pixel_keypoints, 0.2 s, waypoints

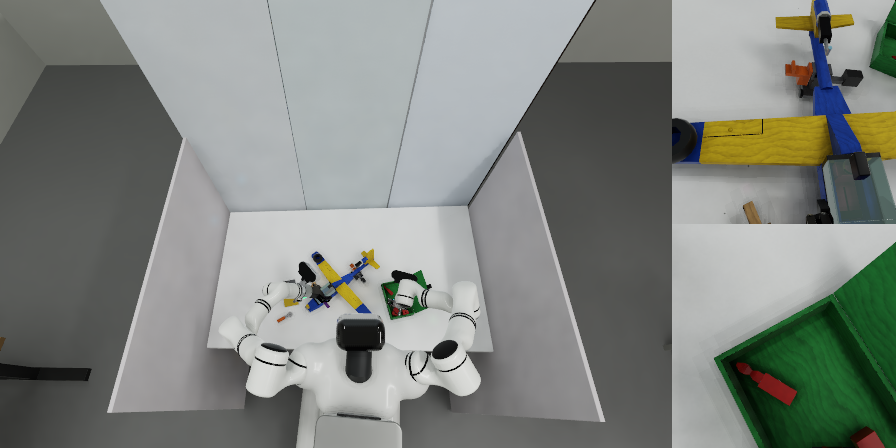R 260 351 1504, 6 35 94, 95 26 -16, 16. L -45 298 1501, 53 22 82, 58 61 -54, 44. Camera 1522, -2 -46 -89

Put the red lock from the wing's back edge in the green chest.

R563617500554620501566625499 L473601500491606508488601492
